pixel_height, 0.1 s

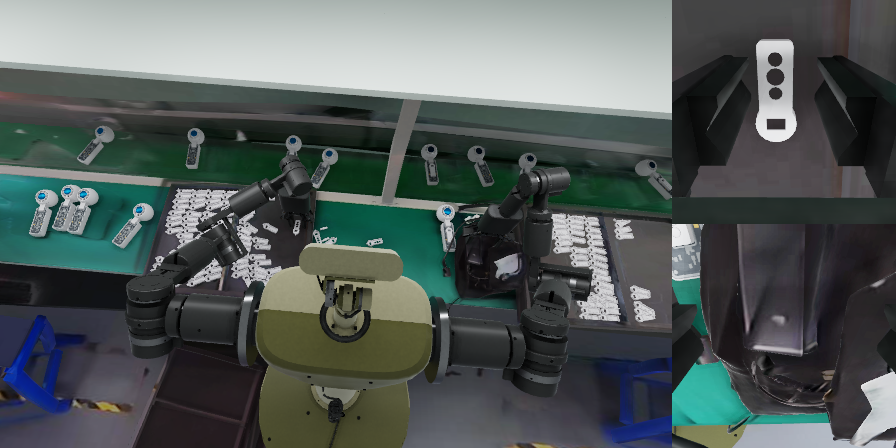R 488 1136 562, 0 100 1, 99 0 -12, 78. L -111 1222 677, 0 100 0, 99 0 -13, 32. Camera 1249, 2 88 48, 100 -2 0

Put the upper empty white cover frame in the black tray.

R482243112500500500500 L298224025501500500494
